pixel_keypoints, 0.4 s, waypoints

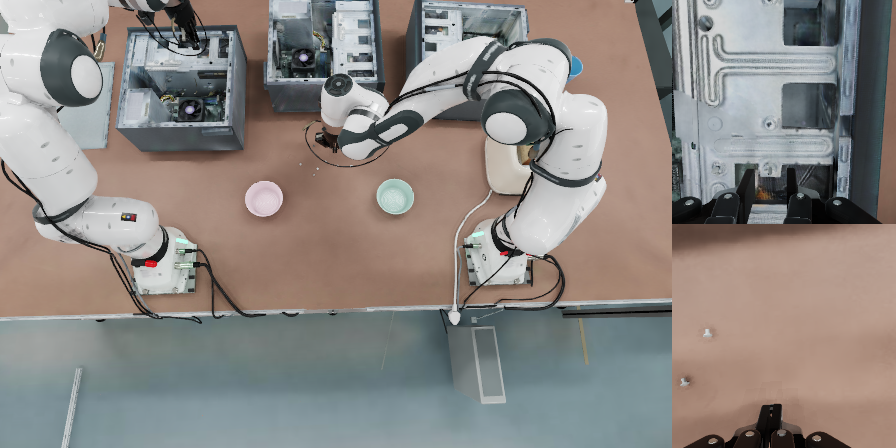R -3 -253 1220, -2 24 97, 100 7 0, 5. L -447 -577 1154, -1 25 97, -3 -97 25, 27. Camera 1144, 1 -26 -97

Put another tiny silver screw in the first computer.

R529284412523320421528321421 L363204459376243462375257464
